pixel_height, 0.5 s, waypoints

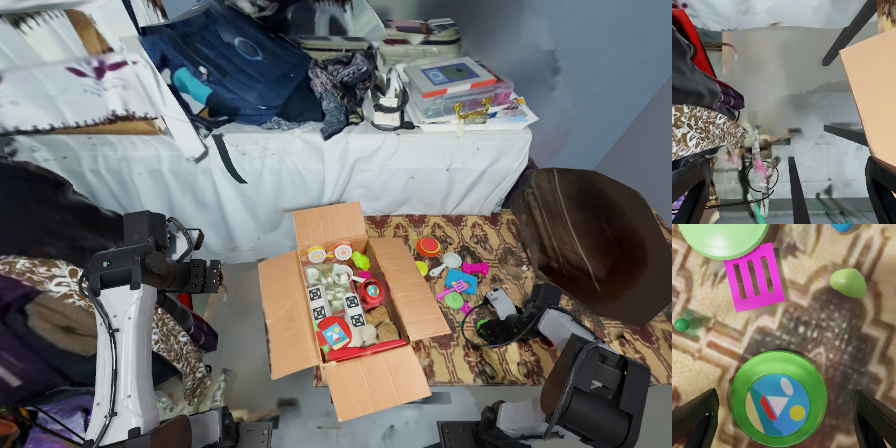R 450 859 337, -15 93 35, 91 -1 42, 84. L -314 588 341, 0 89 45, 100 0 0, 98. Camera 882, 0 76 65, 100 0 0

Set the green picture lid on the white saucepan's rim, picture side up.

R490329014497499501499 L197279294
